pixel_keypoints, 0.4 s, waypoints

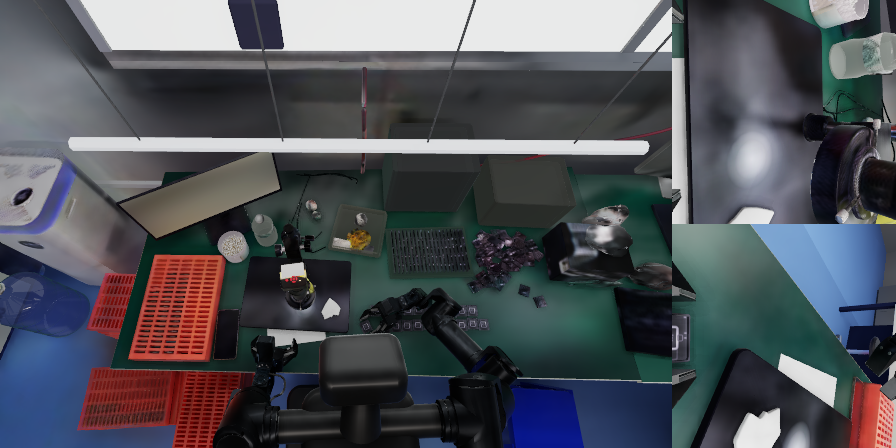R 110 360 1290, -77 57 30, -43 -80 41, 52. L -192 373 1211, 8 -44 90, 100 9 -5, 107. Camera 1333, -1 -44 -90

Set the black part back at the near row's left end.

R559627503536668502525636505
